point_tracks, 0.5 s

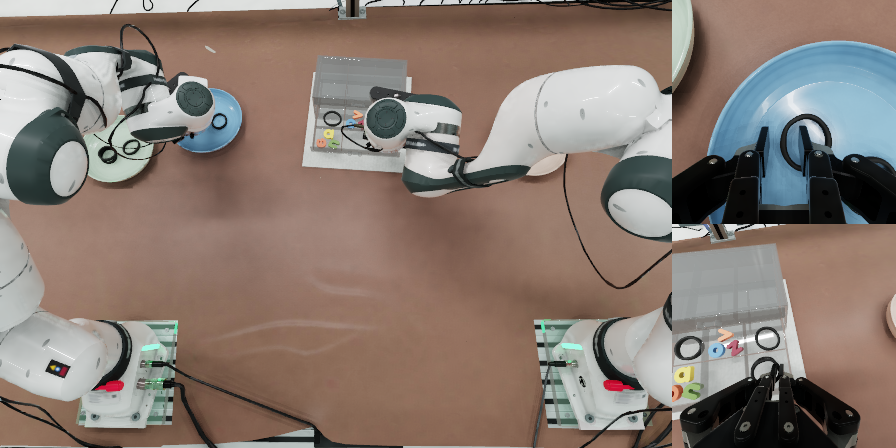R 138 -208 1106, 14 -9 99, 97 24 -11, 8. L -396 -260 1185, -34 -5 94, 69 -69 21, 28. Camera 1046, -3 -32 -95
0: (389.7, 136.9, 0.987)
1: (385.0, 140.8, 1.107)
2: (396.0, 143.2, 1.104)
10: (191.5, 120.6, 1.073)
11: (196.9, 122.6, 1.191)
12: (183.4, 133.9, 1.180)

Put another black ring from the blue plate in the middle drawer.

0: (388.0, 136.7, 0.988)
1: (385.2, 140.2, 1.107)
2: (393.1, 141.9, 1.105)
10: (191.8, 120.6, 1.073)
11: (197.1, 122.5, 1.191)
12: (183.6, 133.8, 1.181)
